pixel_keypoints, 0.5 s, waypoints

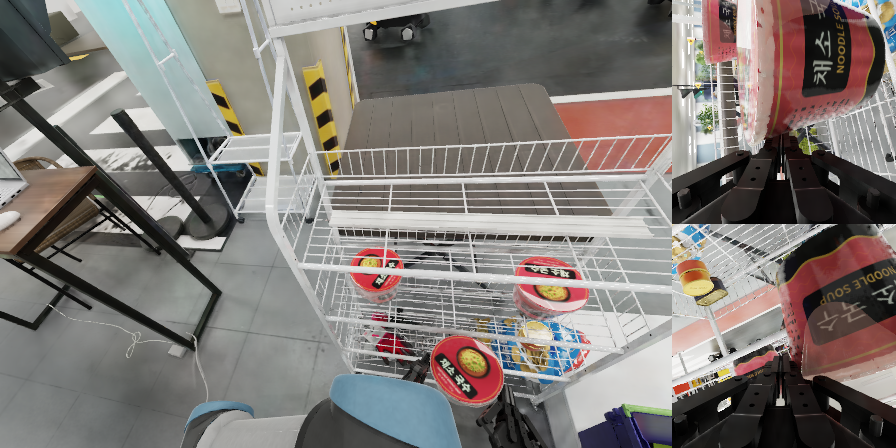R 337 342 566, 31 -55 78, -90 -43 5, 2. L 203 309 640, 65 -39 65, -2 85 53, 1. Camera 1400, -19 -63 -75

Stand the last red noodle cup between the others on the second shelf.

R680846467669739474662734473 L561754468587692471589686476
